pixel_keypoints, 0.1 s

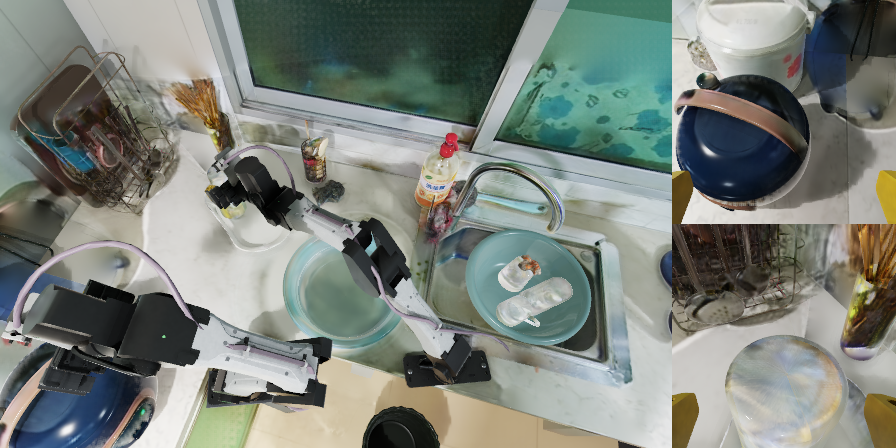R -285 -120 978, -73 -35 59, 63 -68 37, 83. L -393 169 572, -79 20 58, 13 -87 48, 94. Camera 972, -1 -49 -87

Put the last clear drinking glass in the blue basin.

R415448506371448504403408507 L275664500258611502221730498
